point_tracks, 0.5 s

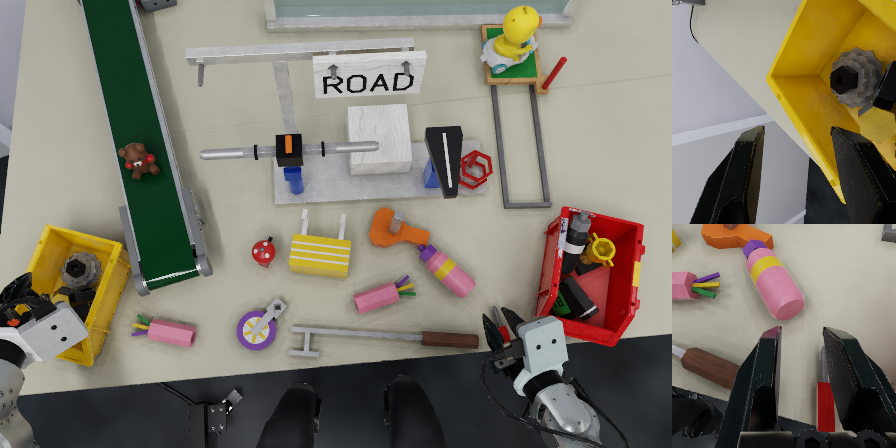R 220 128 754, -31 -65 70, 94 -30 15, 25. L -382 84 702, -8 -59 80, 25 77 59, 36. Camera 821, 0 -28 -96
0: (548.1, 393.4, 0.670)
1: (482.3, 323.2, 0.751)
2: (511.8, 312.6, 0.757)
10: (-3.6, 365.5, 0.606)
11: (47.9, 305.3, 0.719)
12: (22.4, 274.4, 0.685)

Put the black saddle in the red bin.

0: (491.6, 318.9, 0.693)
1: (428.5, 242.5, 0.742)
2: (490.4, 229.2, 0.753)
10: (-3.6, 365.5, 0.606)
11: (48.0, 305.4, 0.719)
12: (22.4, 274.3, 0.685)
